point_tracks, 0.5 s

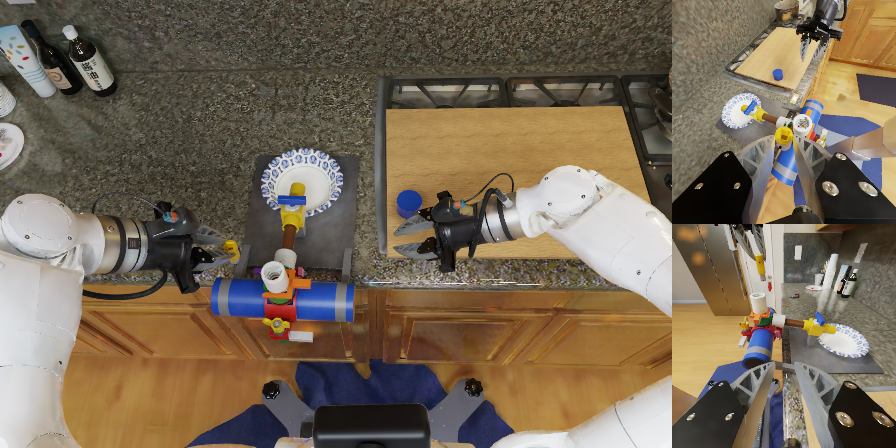R 115 30 924, -83 21 52, 7 -88 48, 23. L -174 39 840, 61 5 79, 41 84 -36, 22. Camera 1031, -7 -48 -87
0: (463.7, 226.5, 0.862)
1: (399.6, 251.5, 0.914)
2: (399.9, 230.1, 0.934)
10: (165.1, 247.0, 0.745)
11: (233.4, 259.0, 0.832)
12: (224.9, 237.0, 0.848)

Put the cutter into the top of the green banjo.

0: (463.6, 226.5, 0.862)
1: (399.6, 251.6, 0.914)
2: (399.8, 230.1, 0.934)
10: (187.2, 247.4, 0.747)
11: (255.6, 258.0, 0.828)
12: (252.4, 247.4, 0.836)
